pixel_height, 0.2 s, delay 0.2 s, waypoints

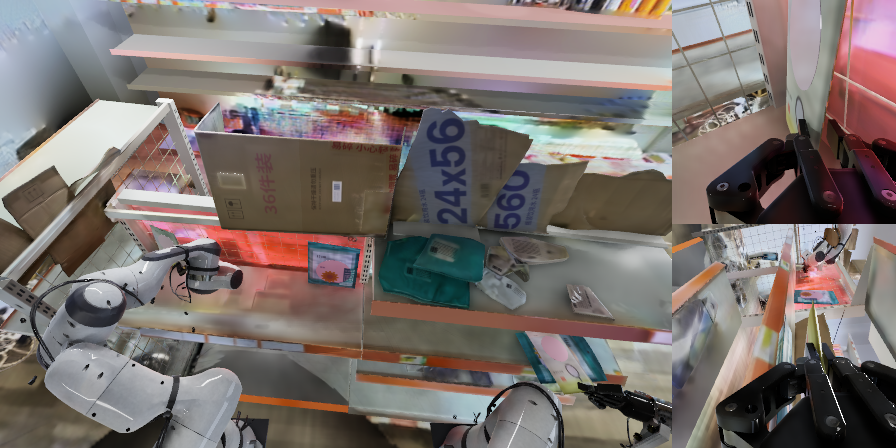R 813 1069 254, -92 11 38, -6 -99 14, 8. L -589 1075 720, -81 34 48, 54 13 83, 24. Camera 1138, 2 76 65, 100 -3 0

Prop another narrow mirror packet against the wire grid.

R586386090501500503492 L186258068500510499499
